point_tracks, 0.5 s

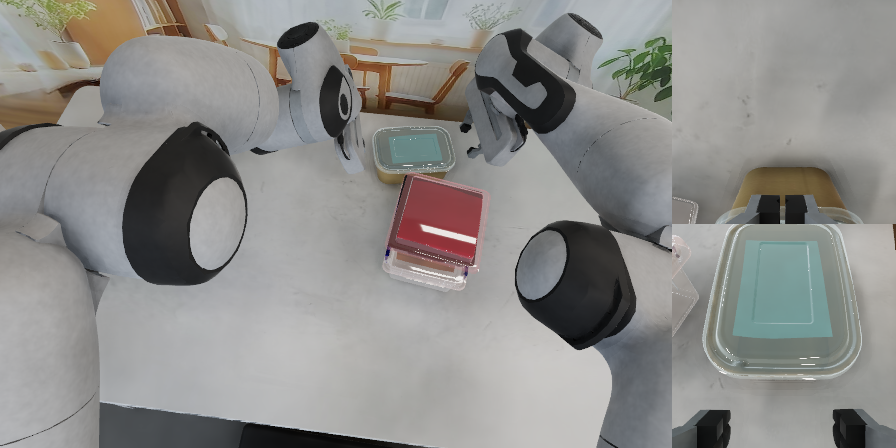R 277 -176 895, -40 48 78, -7 -87 49, 55. L 48 -162 880, 38 44 82, -6 -87 49, 3. Camera 768, 1 -49 -87
0: (510.9, 98.5, 0.801)
1: (473.5, 153.3, 0.877)
2: (465.4, 125.7, 0.913)
10: (337.8, 105.8, 0.782)
11: (359.2, 140.3, 0.886)
12: (360.2, 149.0, 0.875)

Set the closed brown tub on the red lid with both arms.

0: (510.9, 98.2, 0.801)
1: (473.6, 153.1, 0.877)
2: (465.6, 125.5, 0.914)
10: (338.4, 105.0, 0.785)
11: (359.7, 139.1, 0.889)
12: (360.8, 148.2, 0.877)
